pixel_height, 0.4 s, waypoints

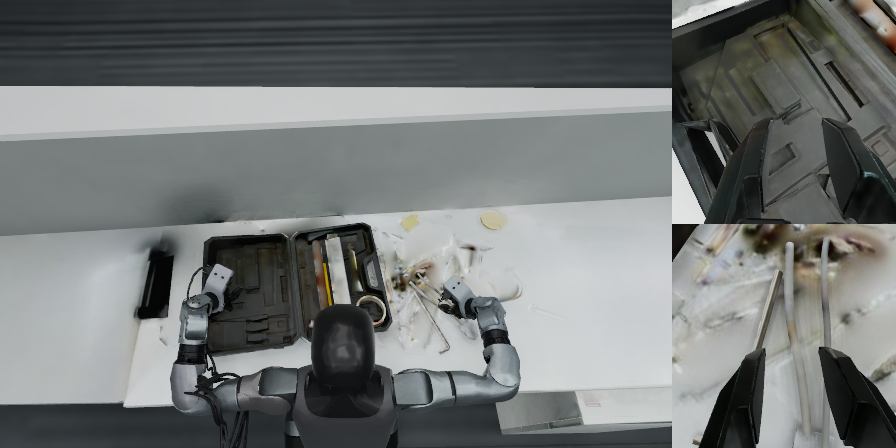R 335 1069 376, -38 83 40, 75 2 66, 34. L -256 997 392, 34 69 64, 89 -1 -46, 31. Camera 1144, 2 86 51, 100 -2 0

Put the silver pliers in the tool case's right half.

R456306065500501498499 L235287147500500500499
